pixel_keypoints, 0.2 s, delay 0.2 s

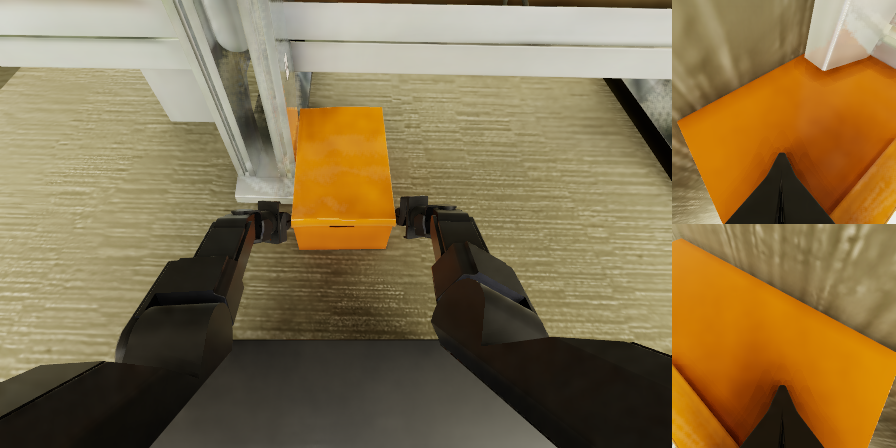R 150 -29 794, -53 -15 84, -1 99 17, 0. L -116 -16 793, 53 -14 83, -1 -99 -15, 0. Base. Camera 777, 0 -50 -87

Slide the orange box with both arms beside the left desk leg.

R593497495555484489555495488 L416500493454487489454499489 B500500500
